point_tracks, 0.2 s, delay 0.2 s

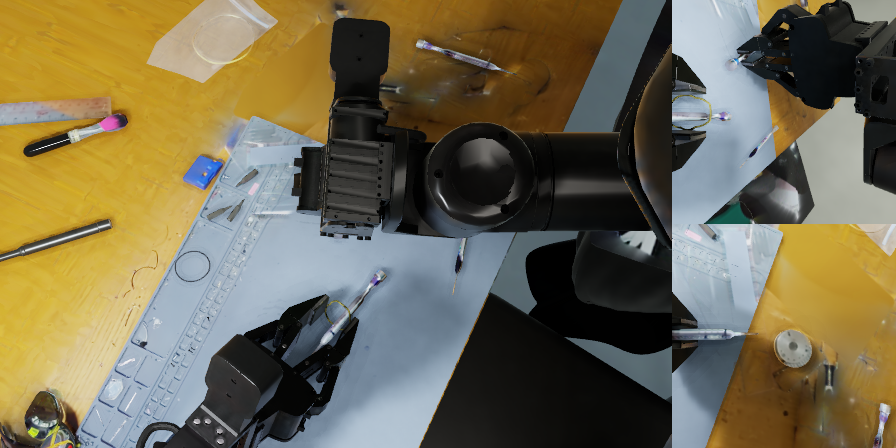R 5 -25 1009, -5 9 99, 100 9 4, 9. L -4 90 959, 59 -57 57, 78 59 -22, 28. Camera 961, 0 -34 -94
0: (348.7, 180.7, 0.889)
1: (326.6, 196.4, 1.008)
2: (356.4, 199.0, 1.009)
10: (246.6, 410.6, 0.891)
11: (351.8, 338.7, 0.954)
12: (311.2, 306.5, 0.965)

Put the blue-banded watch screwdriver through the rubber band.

0: (376.7, 170.9, 0.868)
1: (339.6, 196.5, 0.983)
2: (360.2, 192.9, 0.987)
10: (246.5, 410.7, 0.891)
11: (347.2, 335.2, 0.955)
12: (315.5, 310.1, 0.964)
